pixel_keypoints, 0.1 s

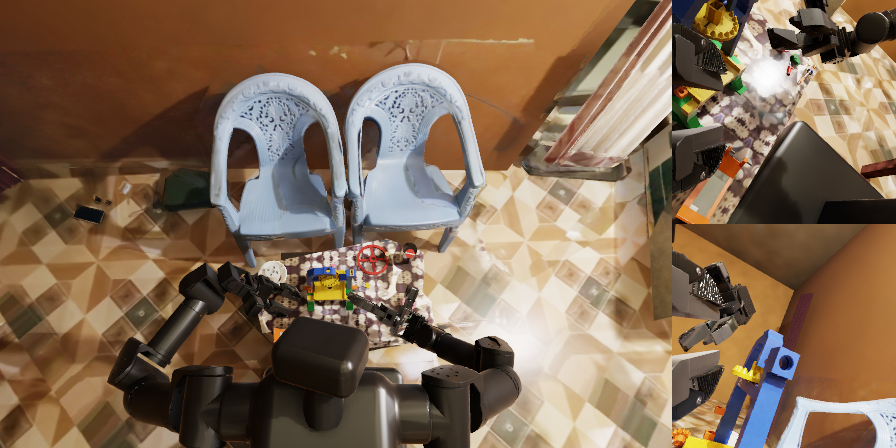R 50 243 1188, -88 -46 -10, -12 2 99, 31. L -142 268 1178, 69 46 56, -61 79 11, 36. Camera 1405, -1 -43 -90

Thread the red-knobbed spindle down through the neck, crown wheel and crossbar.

R557614506525608495522599503 L428601500451632500463609500
